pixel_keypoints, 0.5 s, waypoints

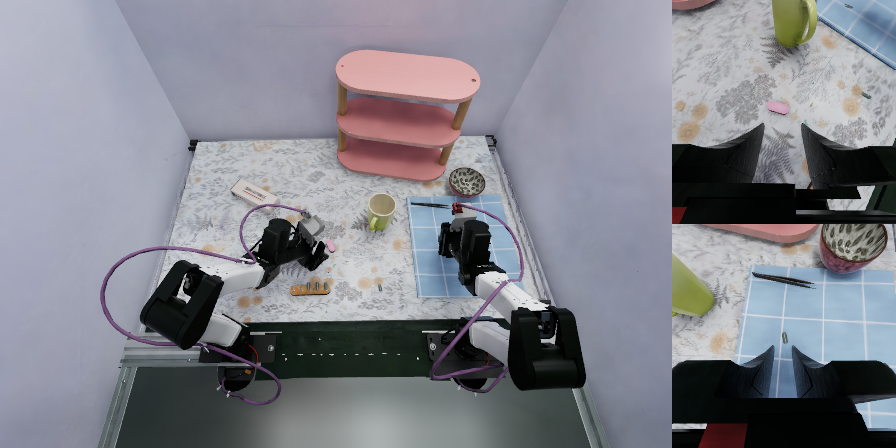R 327 42 1011, -7 -46 88, 100 -8 3, 27. L -47 74 1004, 73 -20 65, 60 64 -47, 58. Camera 949, -1 -51 -86

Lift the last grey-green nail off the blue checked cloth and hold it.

R626550513601517507614514508 L456531527498542500489506505
